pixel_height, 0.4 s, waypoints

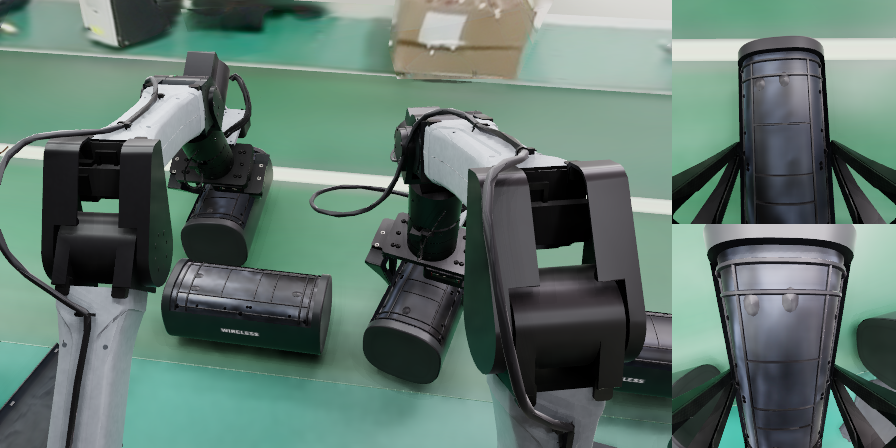R 117 560 544, 7 98 17, 92 0 -39, 96. L -167 568 758, 6 88 47, 99 0 -13, 93. Camera 647, 0 64 76, 100 0 0

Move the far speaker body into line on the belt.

R434270113508502500463 L223171113506499501466
